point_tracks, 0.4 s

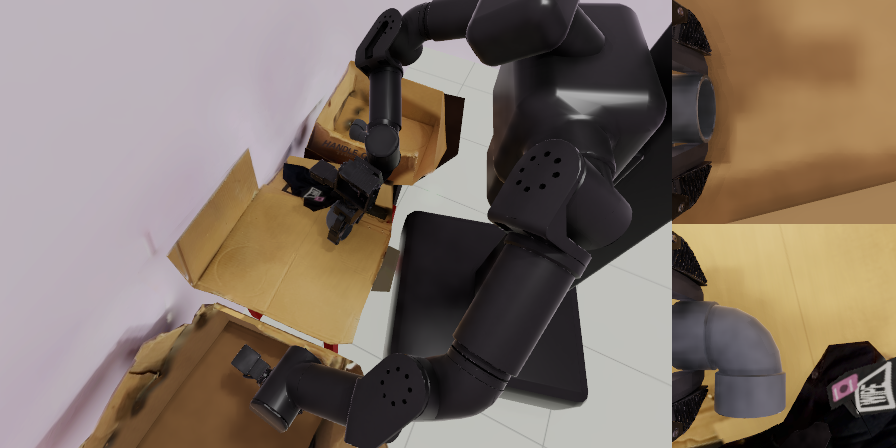R 23 23 1065, -13 50 85, 62 -63 46, 58. L -136 426 949, -15 42 89, 56 -71 43, 58. Camera 1031, 0 -52 -86
0: (351.1, 209.5, 0.962)
1: (335.5, 241.3, 1.047)
2: (352.5, 223.7, 1.083)
10: (283.2, 392.4, 0.842)
11: (291.6, 379.8, 0.966)
12: (272.2, 407.7, 0.933)

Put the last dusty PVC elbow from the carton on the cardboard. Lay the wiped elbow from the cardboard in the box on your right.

0: (352.6, 200.1, 0.941)
1: (341.2, 228.6, 1.034)
2: (349.4, 220.2, 1.052)
10: (283.5, 390.2, 0.807)
11: (287.0, 384.9, 0.922)
12: (277.5, 398.5, 0.906)
